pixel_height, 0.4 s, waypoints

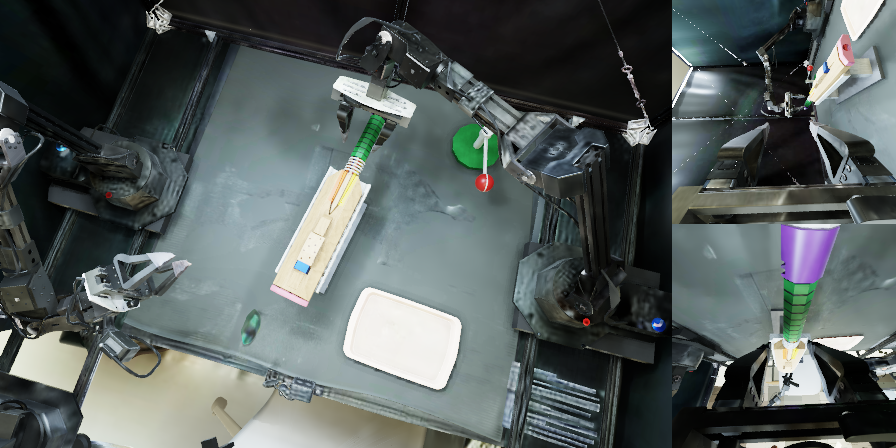R 45 783 371, -19 89 -41, 91 1 -41, 52. L -259 688 118, 93 -1 37, 1 100 0, 62. Camera 936, 0 97 25, 100 0 0

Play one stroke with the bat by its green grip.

R366140144500503498501 L176261248500498500501
